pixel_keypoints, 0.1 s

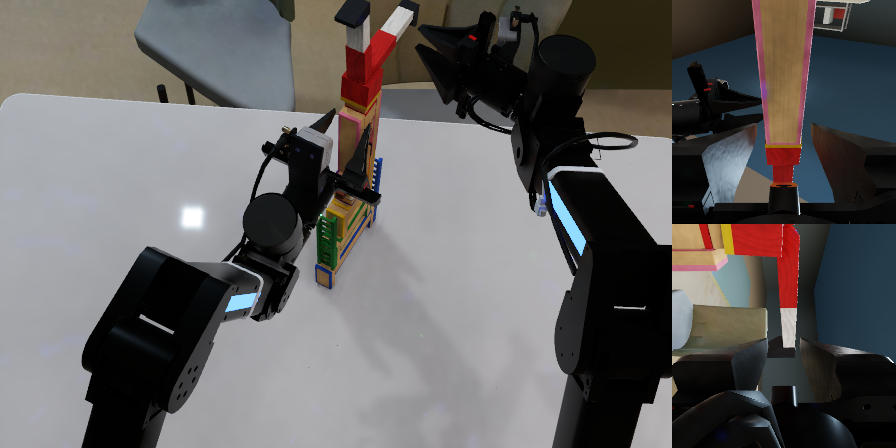R 114 -234 818, -75 -58 34, 1 -51 -86, 31. L 16 -129 836, 48 -85 20, -87 -43 25, 51. Camera 1023, 1 -50 -86

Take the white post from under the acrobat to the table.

R667297496586251498591202492 L468469500488337501538370499
